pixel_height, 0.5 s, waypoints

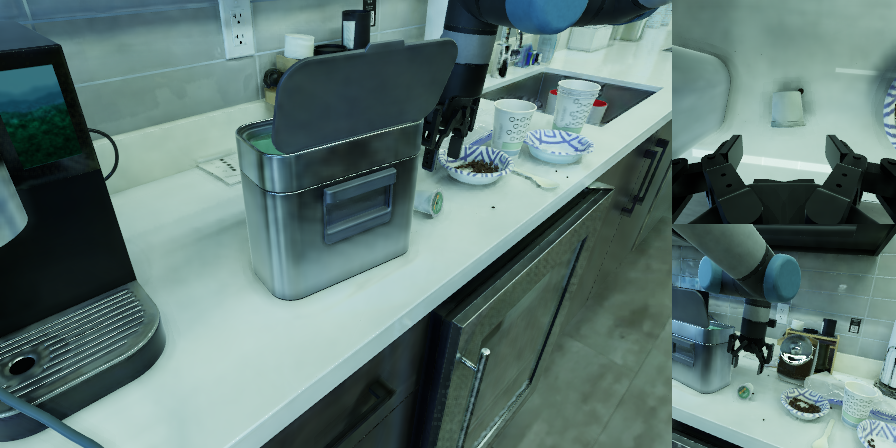R 175 296 665, -8 100 -3, 67 8 74, 73. Camera 405, 0 54 84, 100 0 0

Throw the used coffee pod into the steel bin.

R429165090500491501499
